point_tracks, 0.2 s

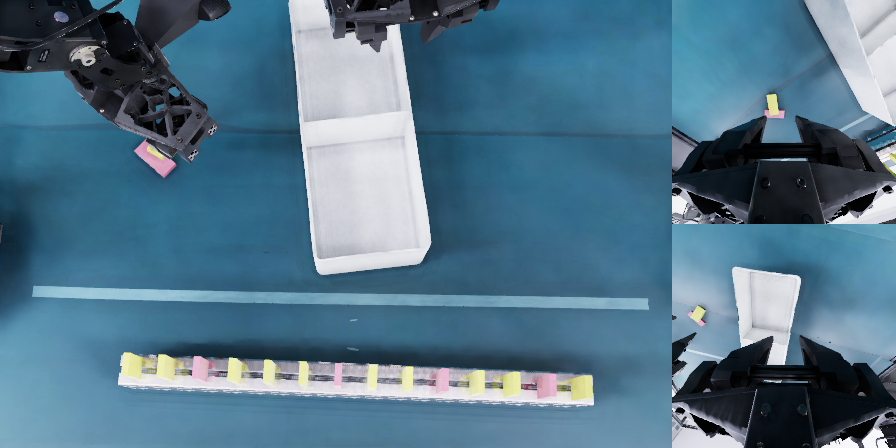R 64 -186 745, -7 22 97, 97 -21 11, 43. L -179 -101 784, 10 23 97, 81 54 -22, 49. Camera 798, -1 -27 -96
0: (422.9, -32.2, 0.629)
1: (370.4, 40.6, 0.742)
2: (431.8, 29.2, 0.749)
10: (117.9, 77.6, 0.668)
11: (187.9, 143.4, 0.777)
12: (137.4, 109.0, 0.792)

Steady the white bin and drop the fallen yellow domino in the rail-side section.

0: (414.5, -55.5, 0.641)
1: (373.1, 23.0, 0.756)
2: (435.0, 15.8, 0.757)
10: (121.8, 63.1, 0.677)
11: (180.2, 131.2, 0.788)
12: (130.1, 102.4, 0.798)
